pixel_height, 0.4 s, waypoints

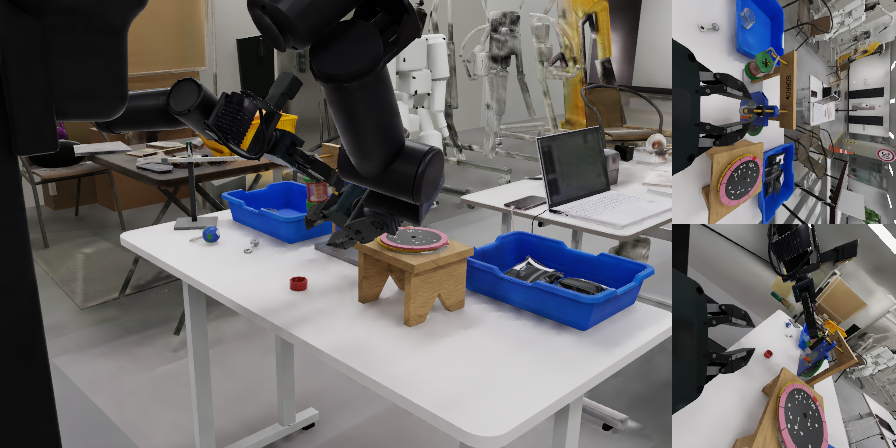R -25 357 1116, -42 45 79, 76 65 4, 41. L -22 316 1335, 63 58 52, 64 -1 -77, 43. Camera 540, 0 30 96, 100 1 0

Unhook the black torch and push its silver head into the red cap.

R323231183500500500499 L338186202500500500501
